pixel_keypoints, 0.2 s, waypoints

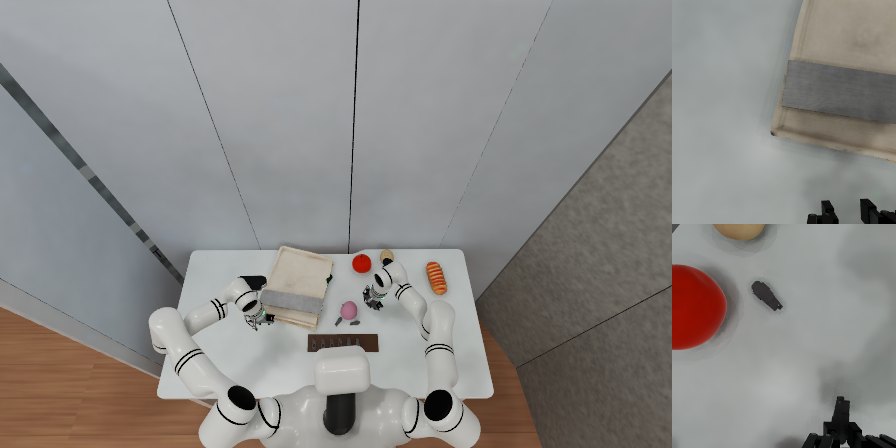R 133 310 1407, -9 46 88, 66 69 -29, 15. L -256 350 1294, 1 45 89, 100 -1 0, 28. Camera 1403, -1 -55 -84

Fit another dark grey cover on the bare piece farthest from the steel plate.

R537609488529622485533627489 L422634500
